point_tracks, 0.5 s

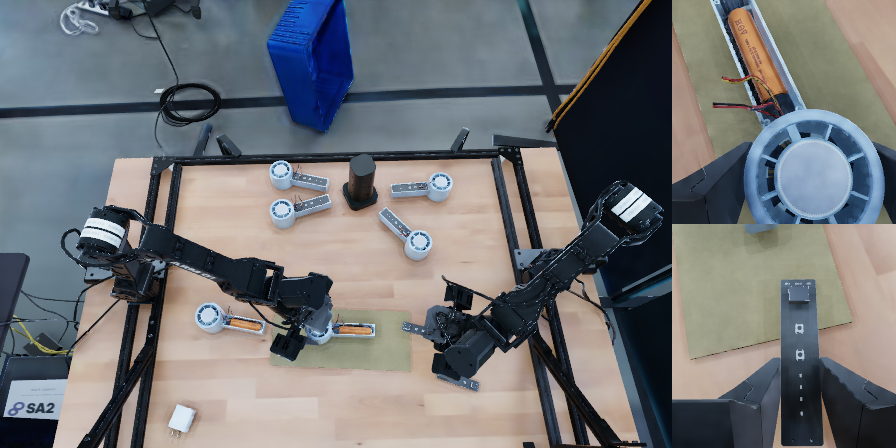R 204 235 966, -51 22 83, 27 -88 40, 19. L -35 230 975, 52 56 65, -43 83 -37, 59. Camera 1035, 0 -42 -91
0: (471.7, 330.7, 0.866)
1: (427.9, 340.6, 0.958)
2: (431.2, 323.1, 0.974)
10: (288.4, 304.6, 0.897)
11: (312.3, 345.1, 0.960)
12: (328.1, 312.6, 0.989)

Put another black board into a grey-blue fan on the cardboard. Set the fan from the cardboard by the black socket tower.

0: (420.9, 320.3, 0.849)
1: (382.0, 333.0, 0.939)
2: (383.0, 320.9, 0.950)
10: (289.2, 306.0, 0.906)
11: (314.8, 342.9, 0.972)
12: (327.3, 316.8, 0.995)
